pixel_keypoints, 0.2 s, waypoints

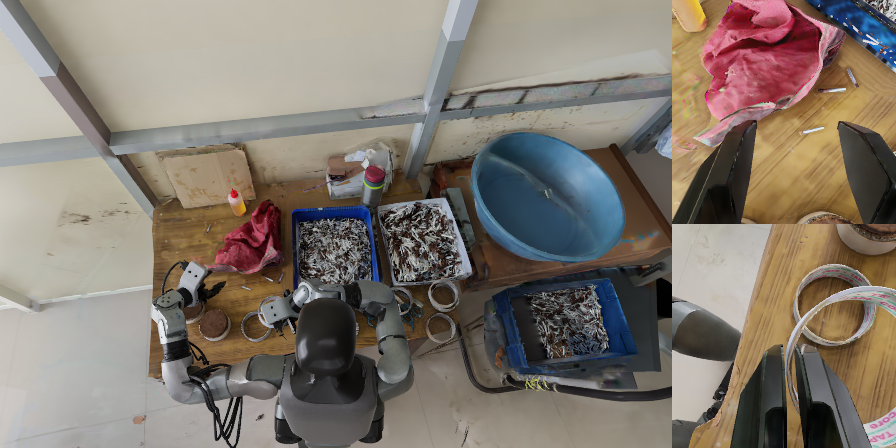R -154 267 1050, -56 61 56, -43 -79 44, 4. L -327 149 1077, 47 -30 83, 81 52 -28, 47. Camera 1166, 2 -48 -88

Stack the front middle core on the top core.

R446620495430659504428650500 L346611500391593499371570501
